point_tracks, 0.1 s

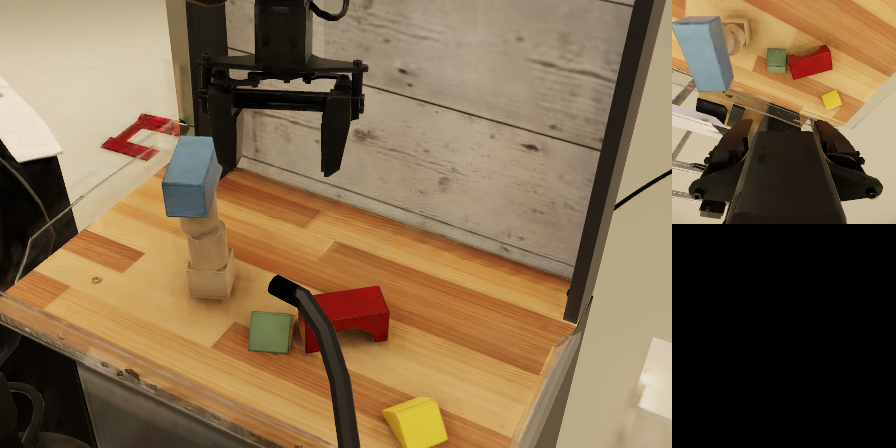R -34 -46 533, -3 92 39, 100 5 -6, 51. Camera 456, 0 -79 -62
0: (280.7, -55.7, 0.487)
1: (223.1, 146.3, 0.535)
2: (338.7, 151.9, 0.531)

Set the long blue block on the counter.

0: (272.6, -58.3, 0.486)
1: (217.3, 142.9, 0.537)
2: (332.4, 148.1, 0.533)
